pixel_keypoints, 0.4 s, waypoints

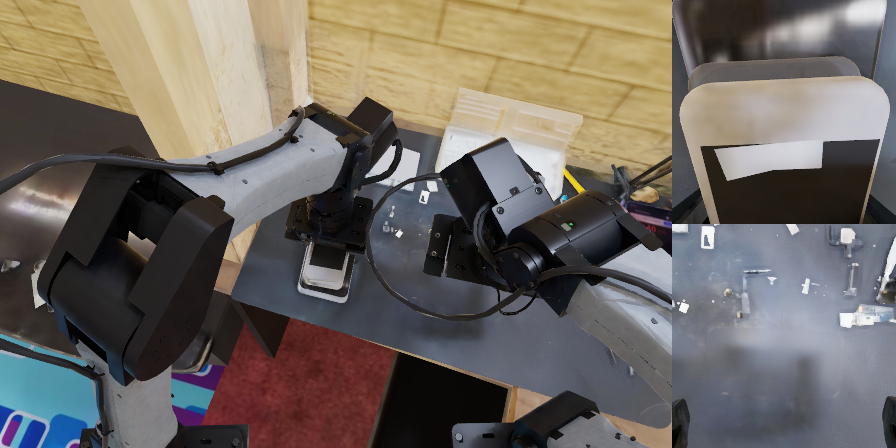R 179 40 615, 10 7 99, 97 20 -11, 98. L -9 25 728, -1 44 90, 97 20 -9, 60. Camera 703, 0 -42 -91

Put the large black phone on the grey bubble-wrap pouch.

R670548500 L495448459509515469481506464
